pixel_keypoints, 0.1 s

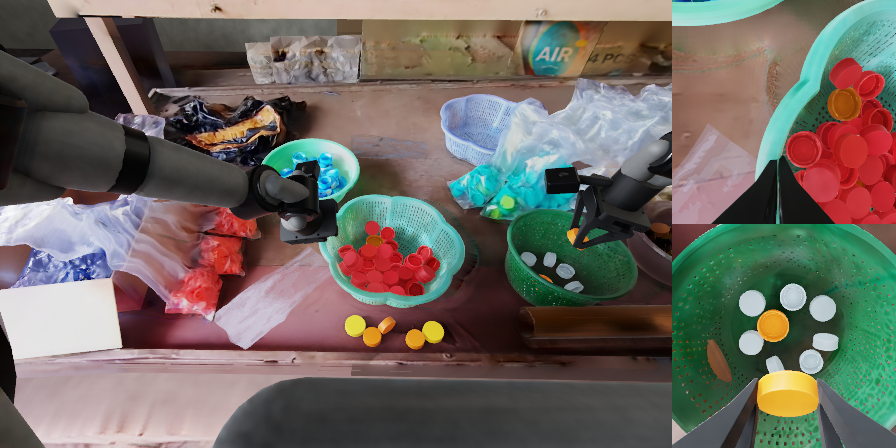R 419 20 571, -13 66 74, 31 -68 66, 35. L -20 15 650, 32 25 91, 95 -12 -30, 1. Base. Camera 564, 0 -69 -72

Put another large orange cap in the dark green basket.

R796455526749550515740519512 L464487500494511501486512499 B500500500
